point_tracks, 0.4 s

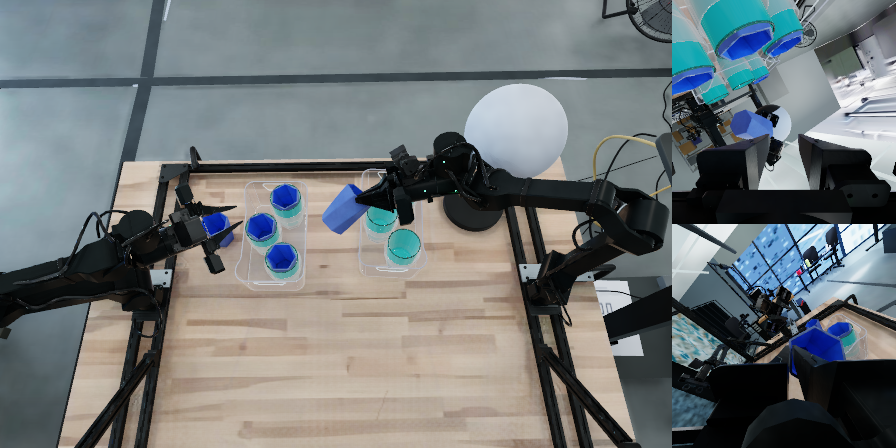R 49 -49 845, -97 20 11, 0 -46 89, 3. L -209 -17 883, 86 -38 35, -38 -92 -7, 29. Camera 1018, -1 -43 -90
0: (421.8, 186.3, 0.833)
1: (361.4, 201.7, 0.835)
2: (360.8, 196.8, 0.856)
10: (176.8, 238.6, 0.840)
11: (229.7, 204.9, 0.881)
12: (239.1, 226.9, 0.884)

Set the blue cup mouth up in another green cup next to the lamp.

0: (426.9, 179.5, 0.816)
1: (368.6, 201.0, 0.853)
2: (369.3, 195.2, 0.868)
10: (161.5, 225.5, 0.853)
11: (215.1, 201.1, 0.920)
12: (222.6, 221.6, 0.915)
